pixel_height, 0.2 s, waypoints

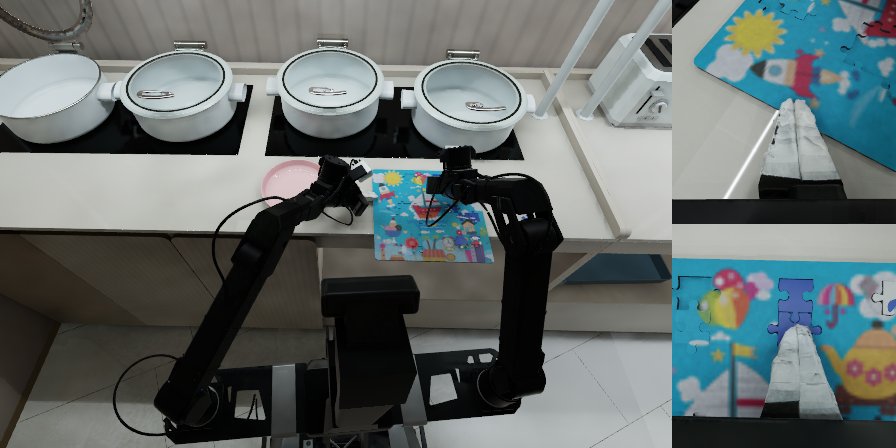R 299 792 652, 1 74 68, 100 1 -2, 0. L 109 794 610, 76 50 40, 46 1 -89, 0. Camera 809, 0 84 55, 100 0 0

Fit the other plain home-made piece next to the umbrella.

R440182025501500500500
